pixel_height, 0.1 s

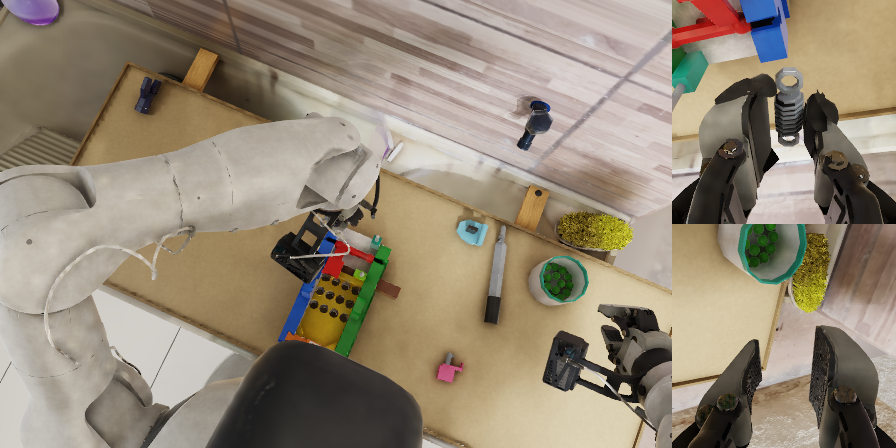R 382 852 48, -4 82 57, 9 -56 82, 30. L -5 919 216, 0 100 -1, -81 0 58, 16. Camera 1060, 0 98 21, 100 0 0

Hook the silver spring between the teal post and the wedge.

R612318208500500500501 L345224149500492500484
